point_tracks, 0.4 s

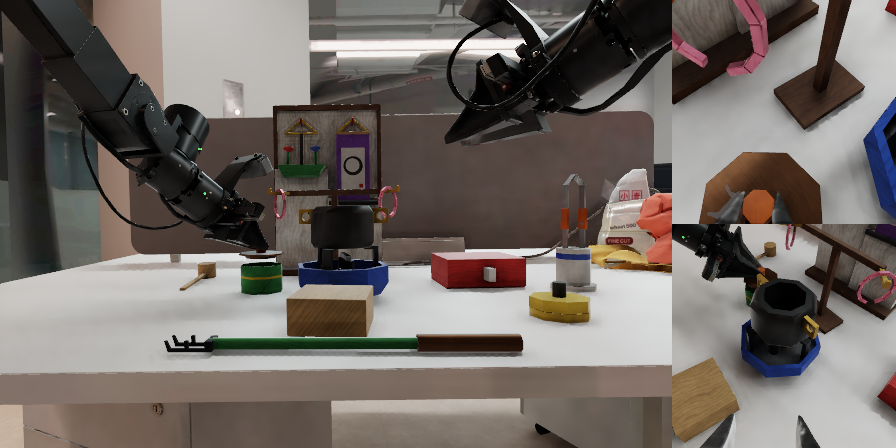R 130 -90 422, -63 41 66, 71 -3 70, 29. L -116 28 622, 56 55 62, 73 2 -68, 14. Camera 118, -2 -100 -3
0: (587.0, 53.5, 0.342)
1: (452.2, 131.7, 0.404)
2: (476.6, 137.3, 0.439)
10: (195.7, 195.5, 0.547)
11: (265.0, 243.8, 0.610)
12: (251.1, 242.6, 0.633)

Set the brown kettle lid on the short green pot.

0: (586.9, 53.3, 0.342)
1: (452.3, 131.5, 0.405)
2: (476.4, 137.1, 0.439)
10: (195.9, 203.0, 0.547)
11: (262.5, 250.3, 0.614)
12: (254.3, 249.6, 0.627)
